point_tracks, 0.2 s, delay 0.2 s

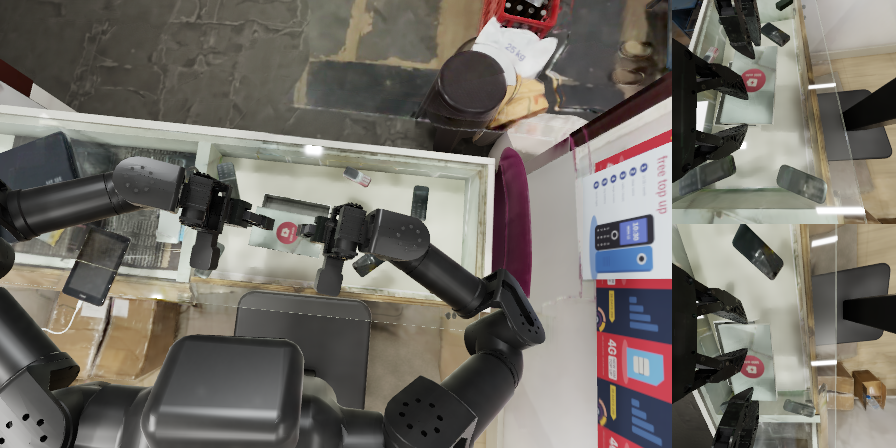R -52 31 925, -30 8 95, -93 -24 -28, 46. L -189 2 929, 27 19 94, -94 -14 30, 46. Camera 1006, 1 -15 -99
0: (328.9, 233.8, 0.811)
1: (327.7, 239.5, 0.934)
2: (302.3, 233.3, 0.916)
10: (234.7, 214.5, 0.816)
11: (248.6, 223.1, 0.939)
12: (272.0, 226.8, 0.919)

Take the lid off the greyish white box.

0: (321.4, 262.0, 0.814)
1: (320.0, 264.0, 0.937)
2: (295.4, 258.6, 0.918)
10: (229.7, 242.6, 0.818)
11: (245.3, 248.1, 0.941)
12: (267.7, 252.3, 0.921)
